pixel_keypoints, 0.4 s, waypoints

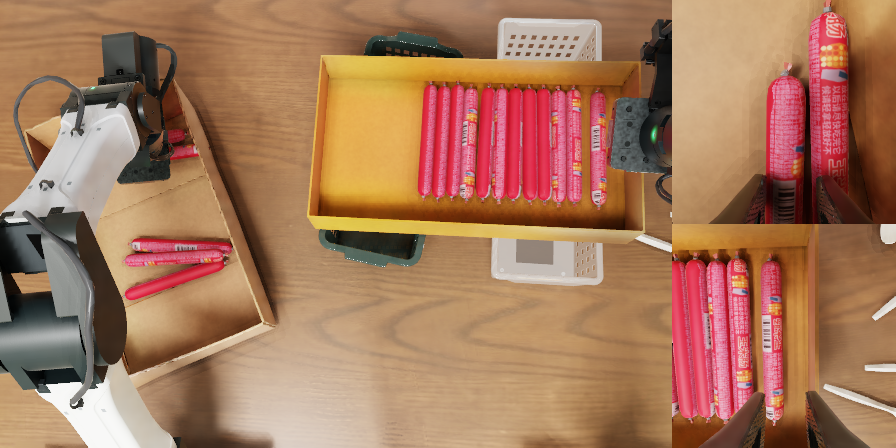R 315 -91 687, 10 -13 99, 99 7 -9, 21. L -271 -98 915, -26 8 96, -14 -99 4, 25. Camera 875, -9 -21 -97

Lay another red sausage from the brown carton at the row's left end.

R847368501781368501817372501 L303372491303374492308426491
